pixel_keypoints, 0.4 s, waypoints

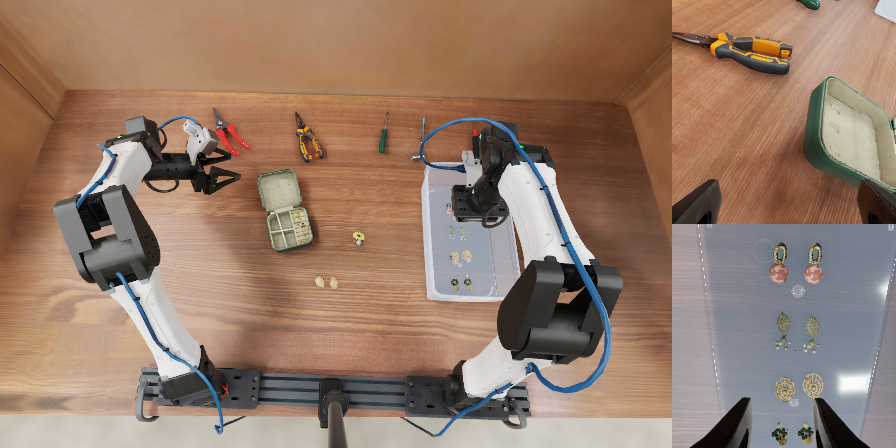R 278 -17 808, 0 32 95, 100 1 -1, 31. L -245 -133 874, 82 -10 56, 44 74 -51, 68. Camera 857, 0 -37 -93

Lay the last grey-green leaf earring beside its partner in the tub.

R666418444623462449662462449 L341415500401436498390395502
